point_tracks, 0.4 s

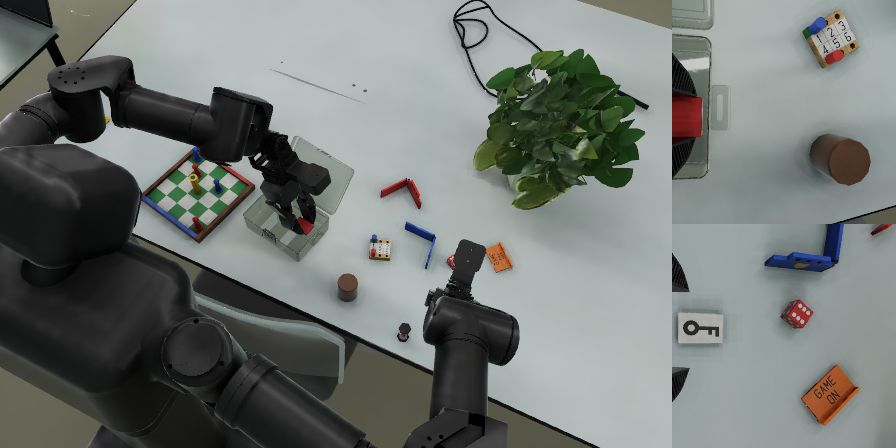R 232 158 1259, 17 4 98, 94 30 -17, 50. L -70 -1 1342, 27 66 70, -60 68 -41, 27. Camera 1236, 0 -51 -86
0: (453.2, 308.8, 1.141)
1: (435.4, 297.7, 1.265)
2: (469.6, 309.0, 1.253)
10: (284.6, 183.5, 1.258)
11: (296.0, 231.3, 1.332)
12: (310.0, 216.1, 1.351)

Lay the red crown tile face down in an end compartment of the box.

0: (453.3, 306.9, 1.151)
1: (437.3, 296.7, 1.275)
2: (468.2, 307.0, 1.263)
10: (284.6, 186.0, 1.266)
11: (297.7, 231.5, 1.342)
12: (308.6, 219.6, 1.357)
